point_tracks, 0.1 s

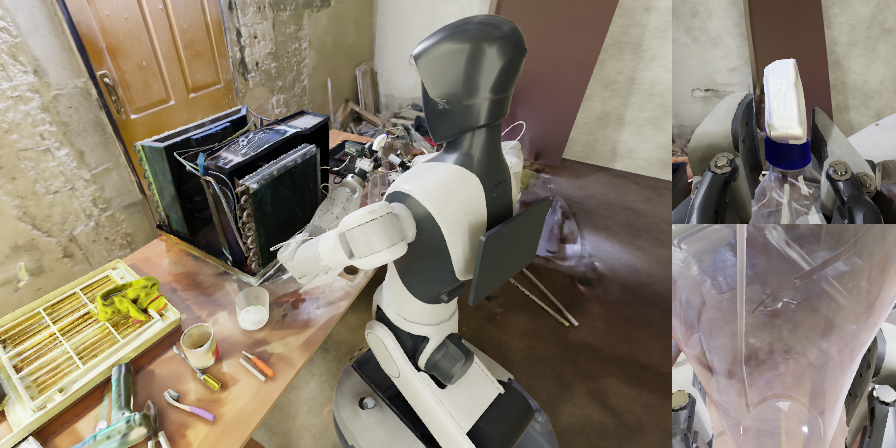R 157 -137 1364, -87 39 -31, -49 -54 69, 81. L 150 -276 1249, 52 -83 22, 80 37 -48, 29. Camera 809, 0 -79 -61
0: (400.6, 178.5, 1.400)
1: (383.3, 195.4, 1.329)
2: (368.8, 183.3, 1.398)
10: (360.9, 174.0, 1.222)
11: (383.4, 149.3, 1.237)
12: (371.9, 145.8, 1.260)

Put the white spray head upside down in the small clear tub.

0: (401.0, 178.8, 1.398)
1: (380.1, 192.9, 1.343)
2: (371.8, 185.6, 1.385)
10: (361.5, 174.0, 1.222)
11: (380.1, 148.1, 1.245)
12: (375.4, 146.7, 1.254)
